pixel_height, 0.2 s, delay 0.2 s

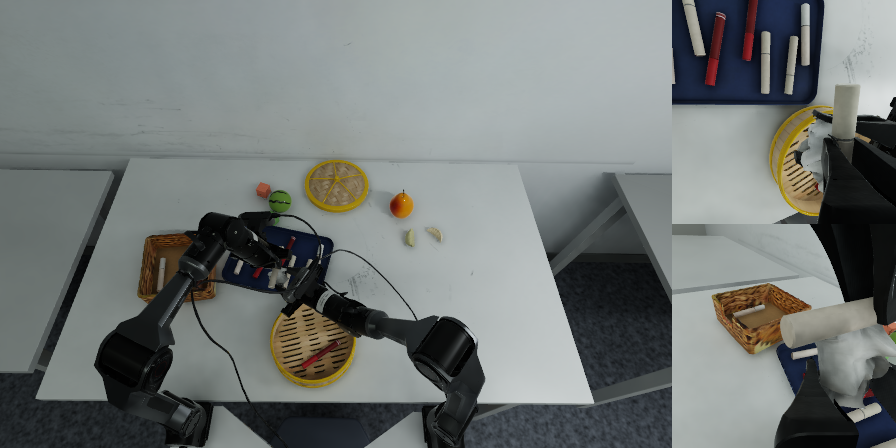R -122 878 407, -80 26 54, 54 -9 84, 43. L -131 822 418, 34 93 14, 94 -31 -17, 14. Camera 1045, 1 84 54, 100 -2 0

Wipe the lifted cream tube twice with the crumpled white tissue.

R287253176501501503495 L275263223500500500486
